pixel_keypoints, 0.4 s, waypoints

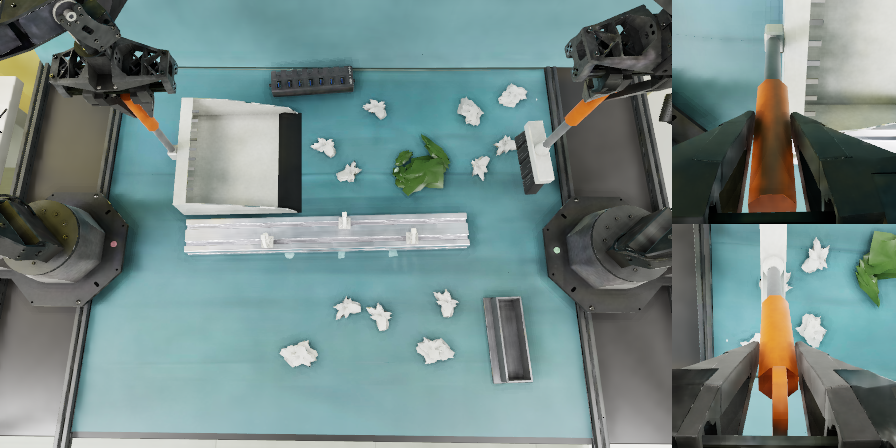R 333 -166 554, -2 27 96, -100 6 -4, 19. L -293 -175 661, 1 28 96, 100 -4 0, 18. Camera 786, -1 -27 -96

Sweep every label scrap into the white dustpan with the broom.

R845185546783287535768288536 L264248500312325500299326500
